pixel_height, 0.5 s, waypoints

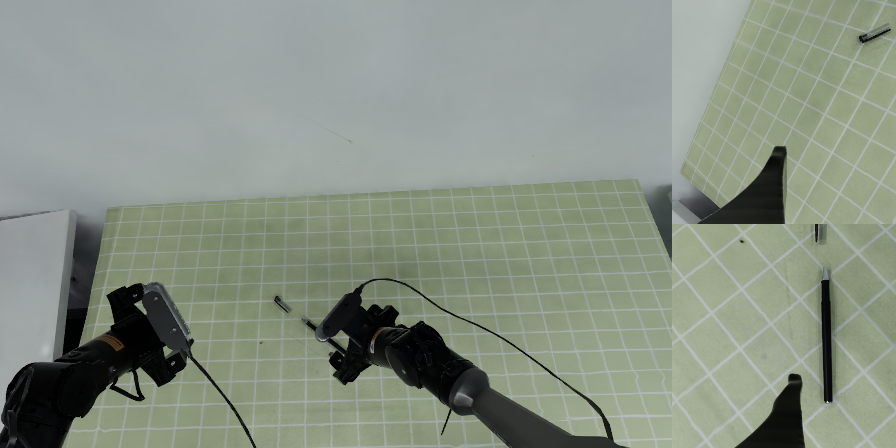R 6 793 208, -38 87 31, 63 0 78, 72. L -268 673 209, 18 78 59, 47 46 -75, 85. Camera 895, -2 88 48, 100 2 0

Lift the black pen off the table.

R349339102500500500499 L174317222498503500499
